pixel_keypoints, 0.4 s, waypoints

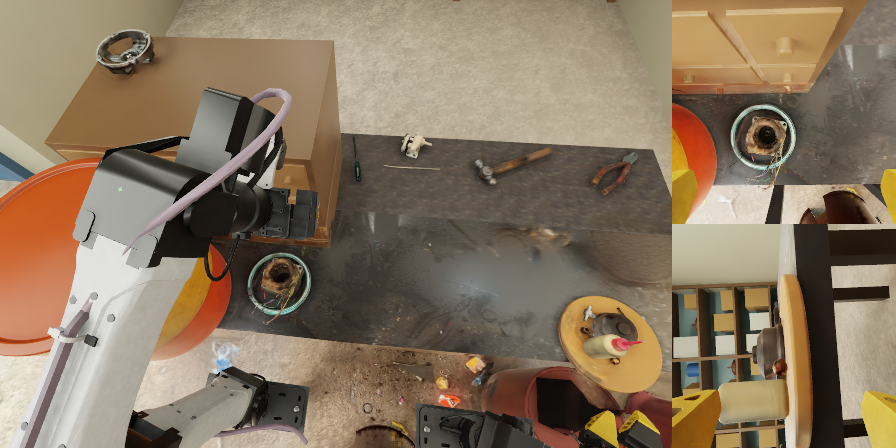R 568 384 636, 57 -71 41, -1 49 87, 71. L -97 -22 478, 9 -2 100, 99 9 -9, 94. Camera 795, -6 -45 -89

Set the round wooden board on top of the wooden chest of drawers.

R772846547789749555760750542 L403475500
